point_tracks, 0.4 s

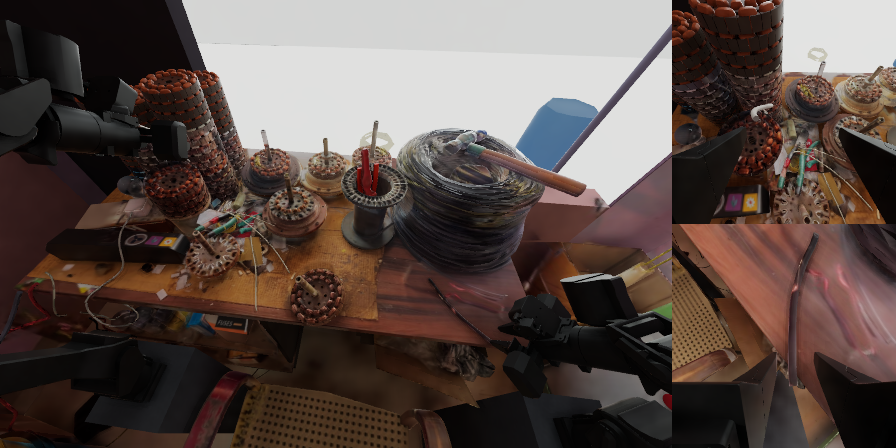R 333 228 500, -35 30 89, 71 -54 46, 34. L -336 -154 481, 9 -20 98, 99 8 -8, 86. Camera 569, 0 -65 -76
0: (571.9, 345.1, 0.394)
1: (495.2, 347.1, 0.488)
2: (506.0, 327.0, 0.513)
10: (100.0, 135.2, 0.364)
11: (188.9, 146.2, 0.477)
12: (137.6, 143.2, 0.485)

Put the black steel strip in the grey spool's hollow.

0: (562.5, 347.8, 0.410)
1: (493.4, 342.9, 0.512)
2: (497.3, 335.7, 0.521)
10: (100.0, 135.1, 0.364)
11: (189.0, 146.1, 0.477)
12: (137.7, 143.1, 0.485)
